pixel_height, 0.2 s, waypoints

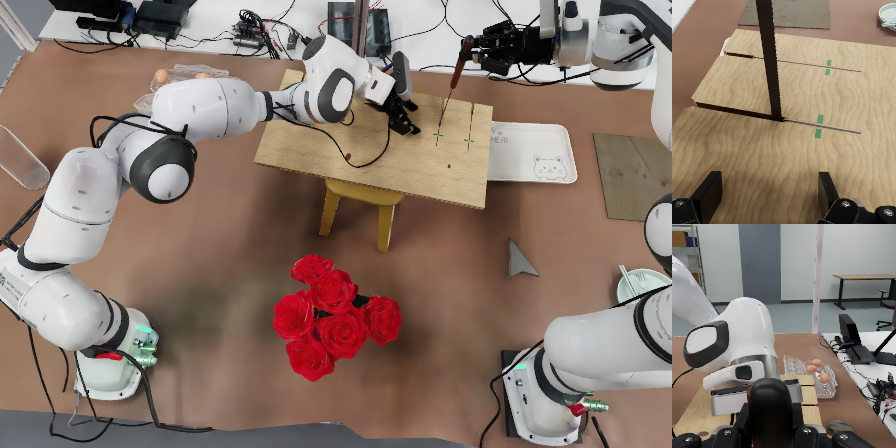R 291 708 766, -94 27 20, 20 -2 98, 31. L 221 939 765, 74 68 0, 0 0 -100, 71. Camera 1196, 2 90 44, 100 -2 0

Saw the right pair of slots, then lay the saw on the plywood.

R460065431488502503469 L415123243499501501499
